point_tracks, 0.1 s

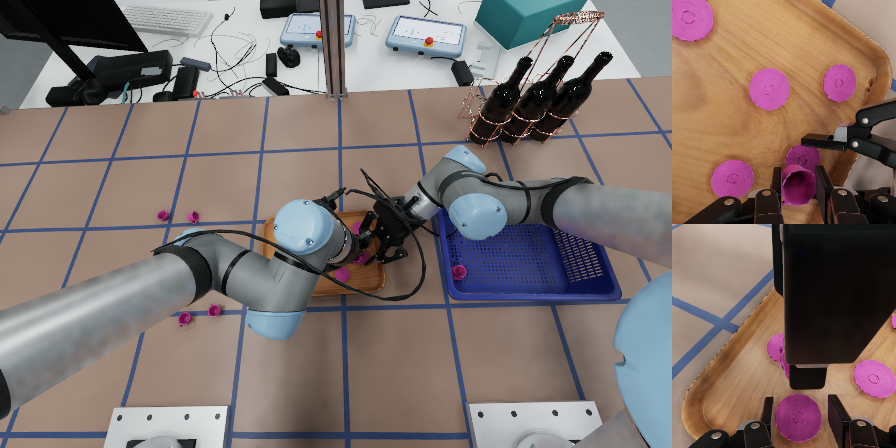R 70 76 698, -59 64 49, -52 -77 37, 43. L 44 75 665, 30 24 92, 80 -59 -10, 28. Camera 697, -5 -41 -91
0: (397.6, 223.9, 0.639)
1: (371.1, 264.9, 0.687)
2: (357.0, 244.4, 0.710)
10: (340.2, 247.1, 0.554)
11: (362.5, 249.7, 0.663)
12: (346.3, 261.3, 0.667)

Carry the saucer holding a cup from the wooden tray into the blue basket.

0: (396.9, 225.7, 0.644)
1: (370.5, 266.5, 0.691)
2: (356.5, 245.9, 0.715)
10: (346.3, 246.1, 0.569)
11: (365.5, 250.1, 0.678)
12: (353.0, 258.9, 0.682)
